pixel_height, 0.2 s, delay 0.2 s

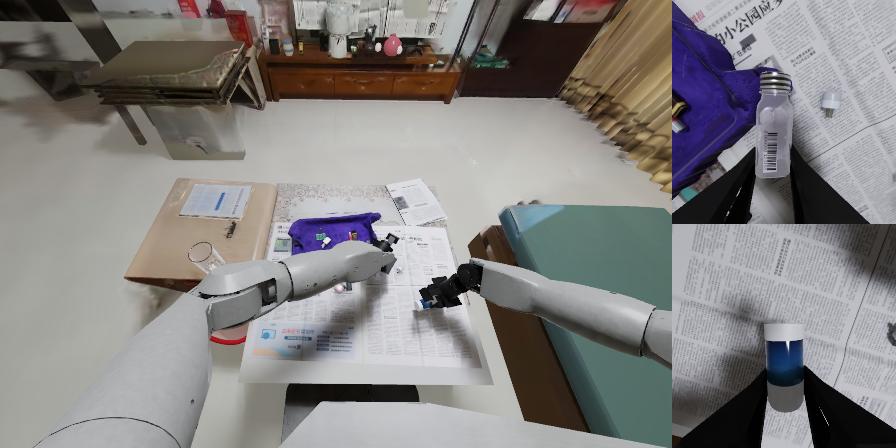R 338 854 248, -32 94 -11, -27 2 96, 34. L 173 847 395, 18 94 28, 82 1 -57, 31. Base. Camera 915, 0 83 56, 100 0 0

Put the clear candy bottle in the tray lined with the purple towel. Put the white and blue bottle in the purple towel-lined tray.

R414274095503531500466 L367255094501483500469
